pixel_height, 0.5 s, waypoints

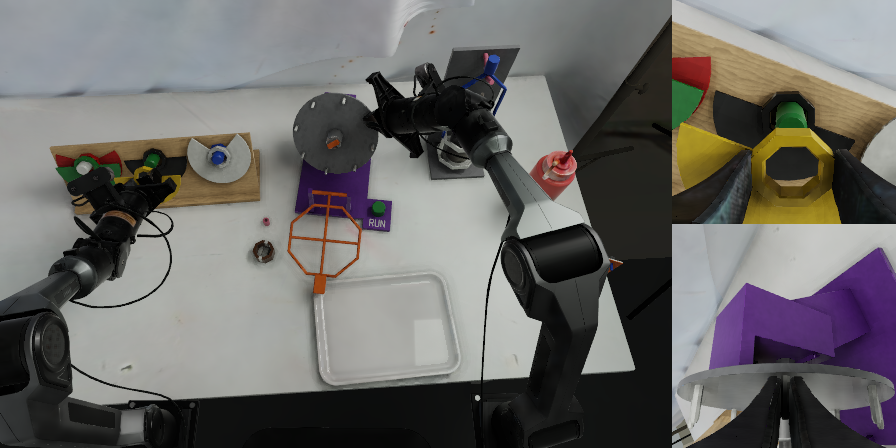R 63 686 527, -53 70 47, 52 71 -47, 5. L -361 733 425, -4 48 88, 91 -33 23, 42. Camera 871, -1 91 42, 100 1 0

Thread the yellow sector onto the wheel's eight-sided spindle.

R374118184500501501495 L141183143497518535488
